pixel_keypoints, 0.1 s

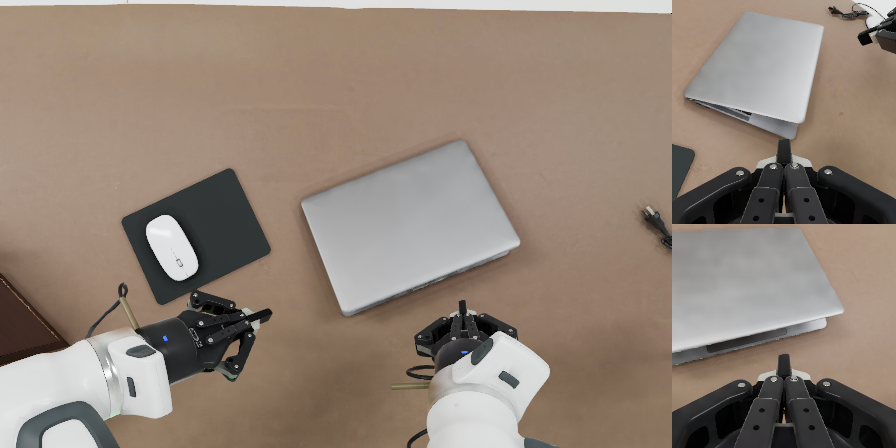R 176 120 711, 18 -38 91, 96 -11 -24, 0. L -100 126 696, 73 -19 66, 55 73 -41, 0. Camera 879, 1 -11 -99

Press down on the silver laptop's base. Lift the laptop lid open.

R618724538612635526626635526 L367679557448645544443631540
